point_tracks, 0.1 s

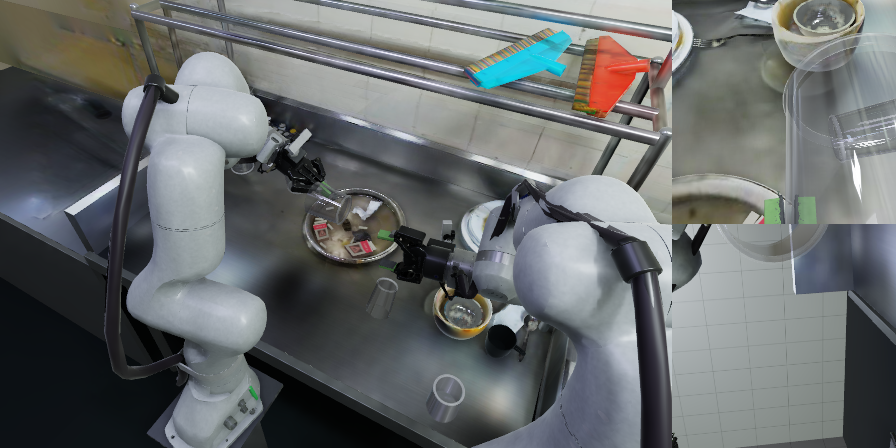R 102 57 994, -89 -23 40, 9 77 64, 87. L -23 -90 1157, 79 61 2, -51 68 -52, 7. Camera 984, 0 -73 -69
0: (429.5, 261.5, 0.946)
1: (379.0, 230.9, 0.960)
2: (380.1, 264.3, 1.028)
10: (292.7, 164.2, 1.155)
11: (325.0, 194.3, 1.150)
12: (330.1, 188.1, 1.164)

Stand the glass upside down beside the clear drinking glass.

0: (419.9, 256.0, 0.964)
1: (373.8, 221.1, 0.970)
2: (371.3, 252.9, 1.045)
10: (307.5, 159.6, 1.133)
11: (336.4, 193.6, 1.124)
12: (341.2, 189.4, 1.134)
